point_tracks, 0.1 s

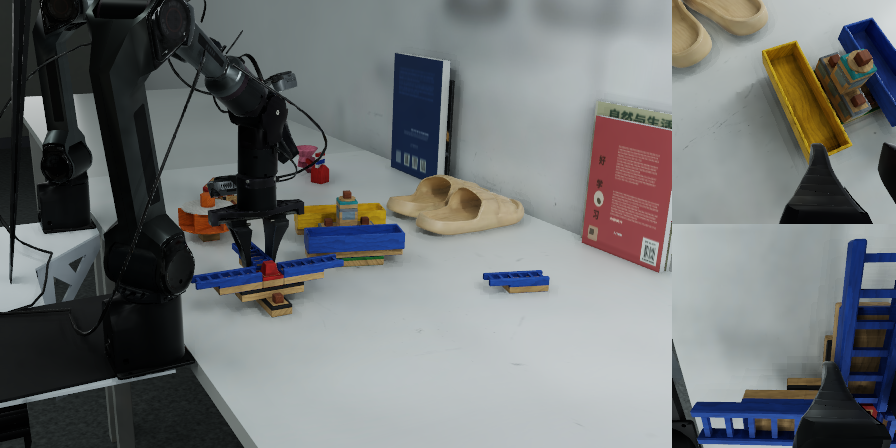R -115 50 1132, 0 95 30, 90 -13 42, 31. L -84 -126 1358, 63 77 5, -23 24 -94, 38. Camera 451, 1 -95 -30
0: (255.9, 178.9, 1.095)
1: (241.8, 260.4, 1.121)
2: (274.4, 255.3, 1.142)
10: (245.0, 100.0, 1.352)
11: (283.5, 155.3, 1.330)
12: (292.9, 150.2, 1.385)

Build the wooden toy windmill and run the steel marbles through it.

0: (257.4, 181.8, 1.095)
1: (253.2, 261.8, 1.126)
2: (266.0, 259.8, 1.135)
10: (245.0, 100.0, 1.352)
11: (283.6, 155.3, 1.330)
12: (292.9, 150.3, 1.385)
